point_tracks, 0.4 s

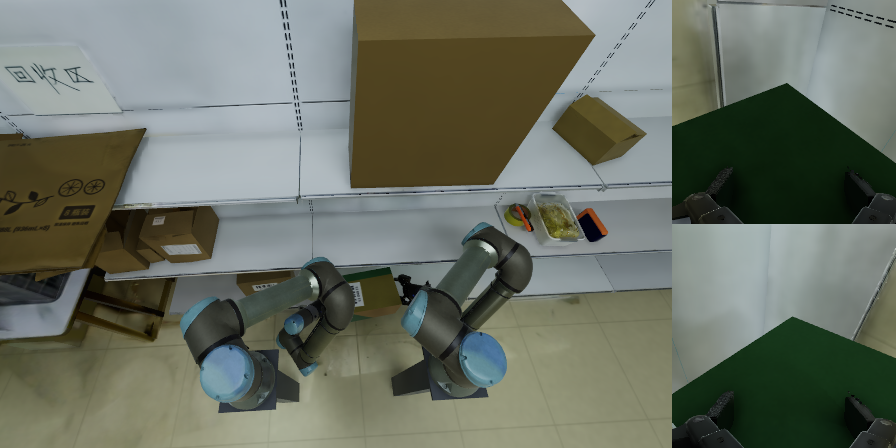R 298 325 1501, -61 0 79, 15 98 11, 88. L -21 378 1473, 52 -14 84, -15 -99 -7, 88. Camera 1757, -1 -53 -85
0: (413.7, 292.0, 1.406)
1: (393.1, 277.6, 1.495)
2: (395.7, 297.8, 1.507)
10: (318.3, 308.7, 1.372)
11: (330.2, 289.1, 1.469)
12: (333.5, 309.9, 1.477)

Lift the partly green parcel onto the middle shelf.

0: (417.9, 294.9, 1.381)
1: (396.9, 279.8, 1.470)
2: (399.2, 300.3, 1.482)
10: (321.7, 309.4, 1.351)
11: (334.1, 289.6, 1.448)
12: (337.2, 310.7, 1.455)
